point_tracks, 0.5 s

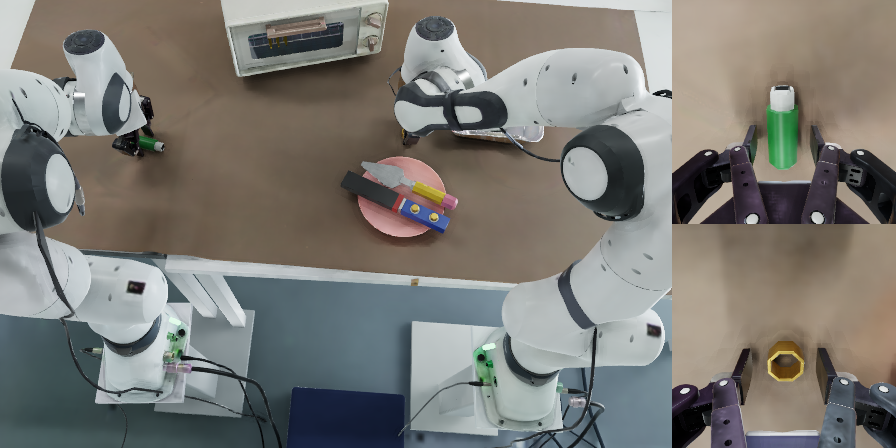R 168 -219 1293, -3 38 92, -1 92 -38, 52. L -445 -187 1258, -3 38 92, -28 88 -37, 52. Camera 1111, 2 -38 -92
0: (415.0, 102.3, 1.182)
1: (406.2, 119.0, 1.307)
2: (407.5, 145.1, 1.280)
10: (126.5, 113.4, 1.147)
11: (137.0, 155.9, 1.245)
12: (149.8, 130.2, 1.271)

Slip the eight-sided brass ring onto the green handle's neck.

0: (415.1, 102.3, 1.182)
1: (406.7, 126.3, 1.299)
2: (407.4, 138.0, 1.287)
10: (126.5, 113.3, 1.147)
11: (140.6, 148.7, 1.252)
12: (146.3, 137.2, 1.264)
